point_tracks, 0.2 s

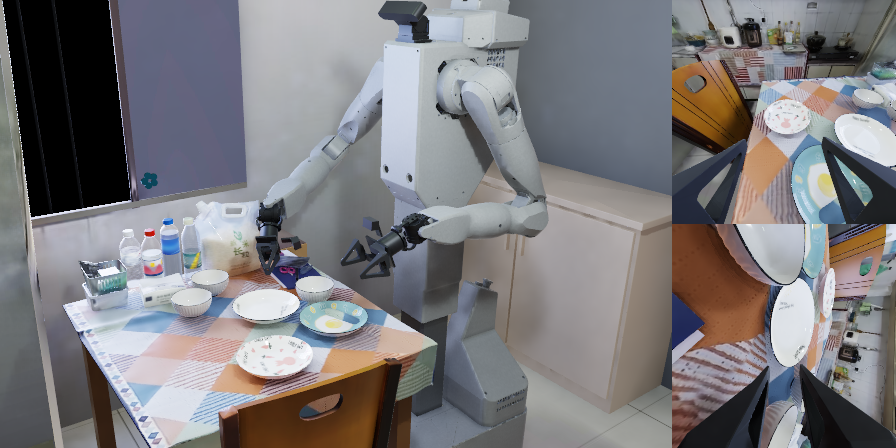R -214 139 2018, 2 83 -55, -10 -55 -83, 35. L 47 115 1680, -80 49 -33, -51 -28 81, 89. Base. Camera 911, 0 -94 -34
0: (268.9, 236.2, 2.084)
1: (269.0, 272.9, 2.041)
2: (265.7, 264.3, 1.995)
10: (389.9, 245.0, 1.720)
11: (343.2, 261.4, 1.725)
12: (365.8, 275.6, 1.636)
base: (0.000, 0.000, 0.000)

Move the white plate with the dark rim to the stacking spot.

0: (265.5, 238.1, 2.079)
1: (266.5, 275.2, 2.040)
2: (265.2, 267.8, 1.996)
